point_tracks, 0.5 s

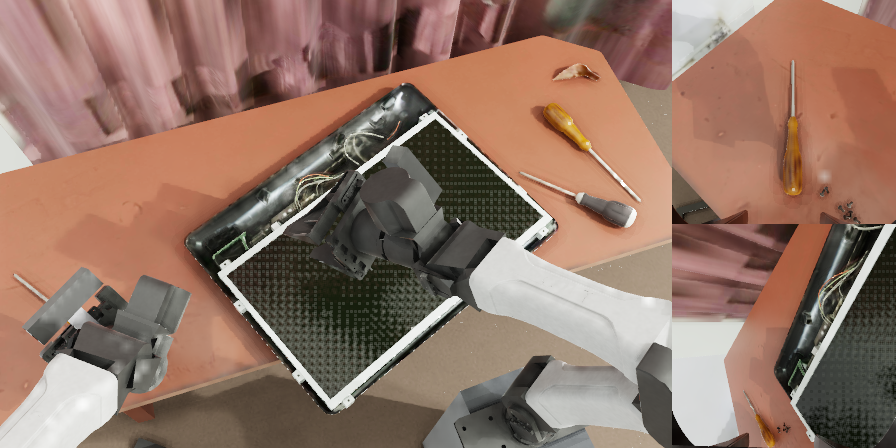R -41 26 901, -65 -20 74, 56 53 63, 55. L -297 177 913, -59 -4 80, 58 -71 39, 61. Camera 973, 0 -44 -90
0: (366.7, 265.6, 0.813)
1: (287.0, 228.3, 0.878)
2: (321.0, 257.9, 0.925)
10: (145.4, 377.1, 0.816)
11: (133.2, 333.5, 0.929)
12: (89.6, 381.6, 0.897)

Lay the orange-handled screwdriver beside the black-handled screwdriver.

0: (364.3, 265.8, 0.806)
1: (287.2, 218.8, 0.869)
2: (320.6, 255.2, 0.921)
10: (139.8, 376.2, 0.811)
11: (130.9, 331.1, 0.925)
12: (86.2, 379.7, 0.894)
